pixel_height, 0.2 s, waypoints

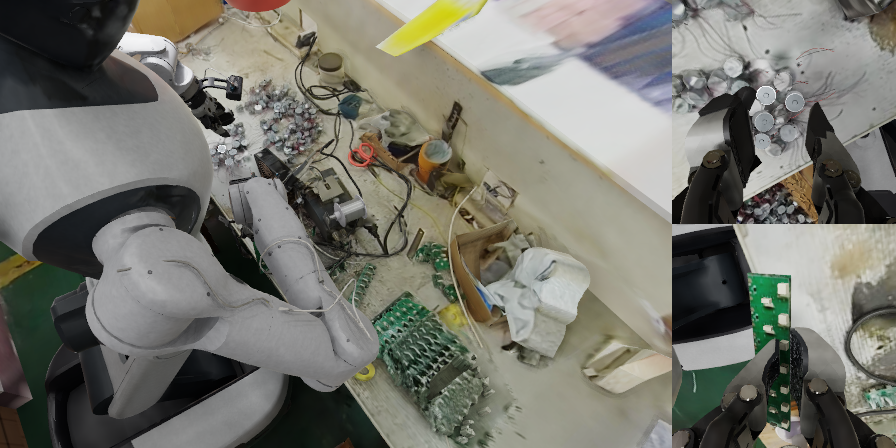R -188 890 501, -15 96 23, 95 8 30, 6. L -309 848 821, 42 90 3, 8 0 -100, 31. Camera 985, 0 86 52, 100 1 0

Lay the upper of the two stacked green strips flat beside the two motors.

R254226095500490499494 L226129138500500500499
